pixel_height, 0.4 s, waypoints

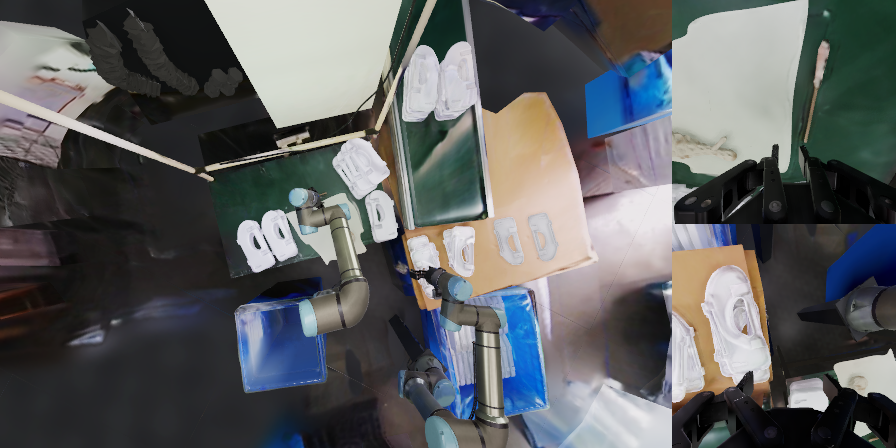R 395 1181 -177, -14 99 8, -99 -13 -10, 88. L -80 1307 165, 24 97 9, -42 2 91, 29. Camera 1424, 0 100 3, 100 0 0

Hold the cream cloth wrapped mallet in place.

R392249192491475507500 L319200102500500500501
